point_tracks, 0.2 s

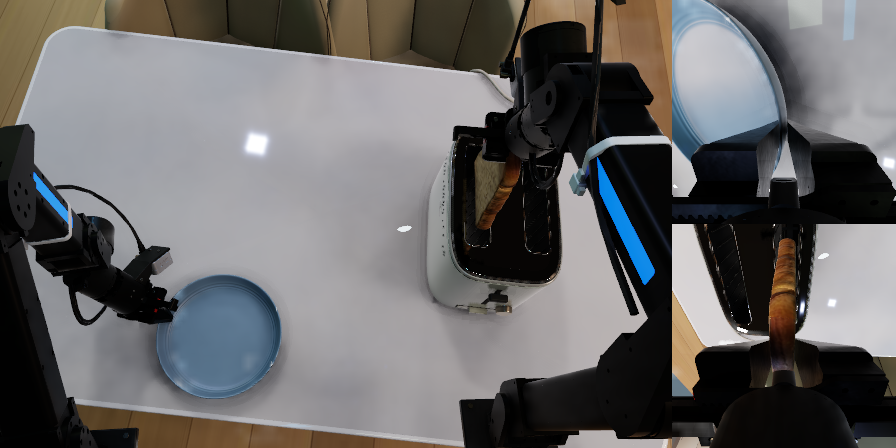R 232 -99 715, 4 5 100, -99 -10 5, 19. L -292 160 912, 40 49 78, -87 -7 49, 7. Camera 940, 5 -39 -92
0: (538.2, 130.4, 0.596)
1: (522.8, 151.6, 0.715)
2: (493.7, 149.0, 0.716)
10: (115.4, 290.1, 0.819)
11: (160.3, 316.3, 0.918)
12: (171.3, 318.6, 0.906)

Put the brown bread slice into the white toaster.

0: (537.3, 132.4, 0.601)
1: (515.1, 151.3, 0.720)
2: (500.2, 149.9, 0.721)
10: (115.6, 289.9, 0.819)
11: (156.2, 315.2, 0.924)
12: (176.1, 319.3, 0.900)
